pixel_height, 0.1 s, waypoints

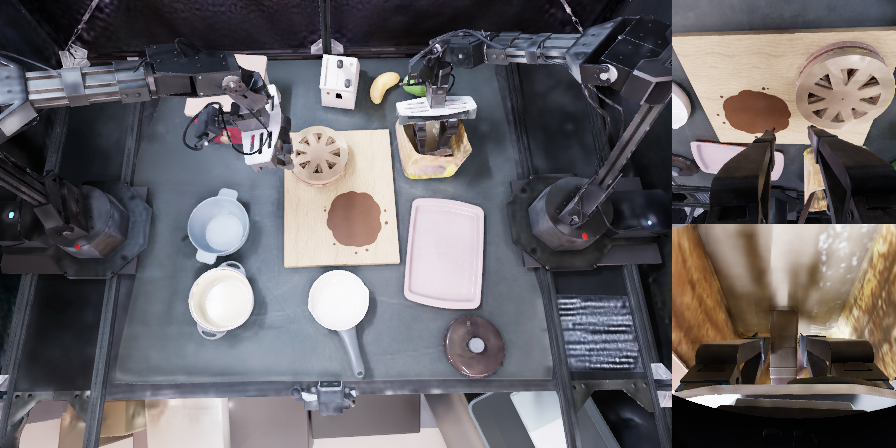R 194 828 434, 4 90 -44, 100 0 10, 24. L -89 718 365, 25 96 -11, -2 11 99, 25. Camera 874, 0 95 32, 100 1 0

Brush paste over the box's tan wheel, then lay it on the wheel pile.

R430153041500500500476 L289158157500500500499
